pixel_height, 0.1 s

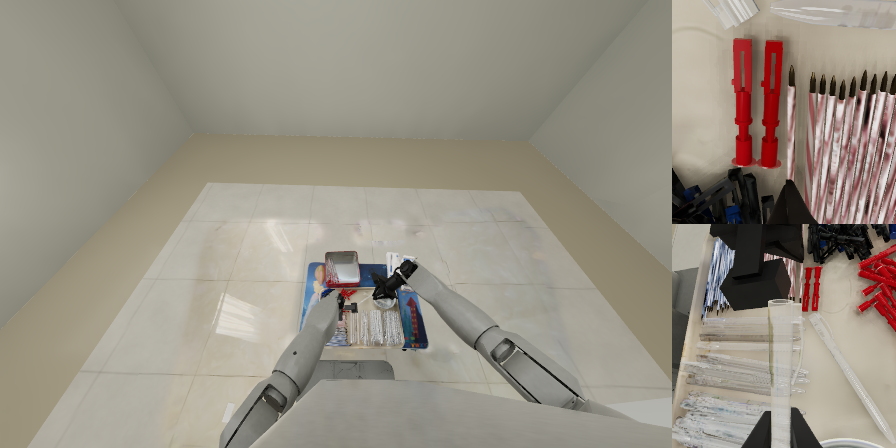R 183 895 256, -64 69 -33, -7 37 92, 9. L 0 1015 214, 1 100 0, 3 0 -100, 0. Base. Camera 1029, 0 80 60, 100 0 0

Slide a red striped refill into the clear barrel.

R375297134500500500491 L336312018500500499500 B500500500
